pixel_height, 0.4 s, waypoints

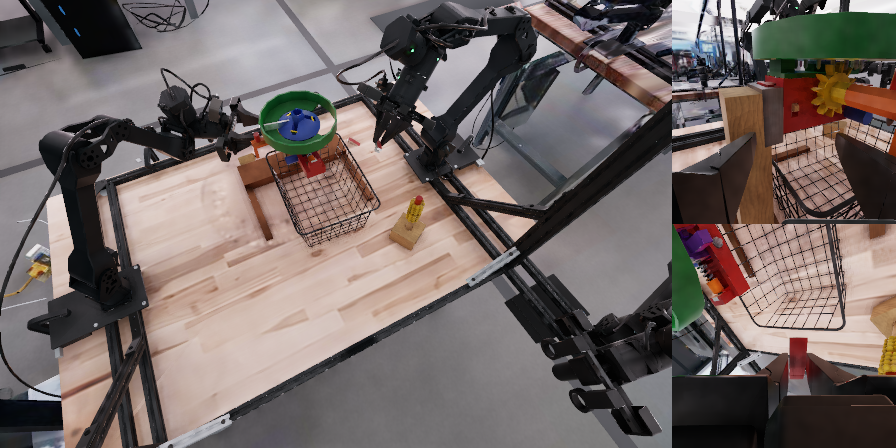R 99 508 504, -44 75 -50, 86 51 0, 11. L -189 579 606, 100 -3 -7, -7 0 -100, 57. Camera 774, 1 87 50, 100 -1 0

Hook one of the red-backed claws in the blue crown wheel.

R384092365529469542489 L260130195500500500501
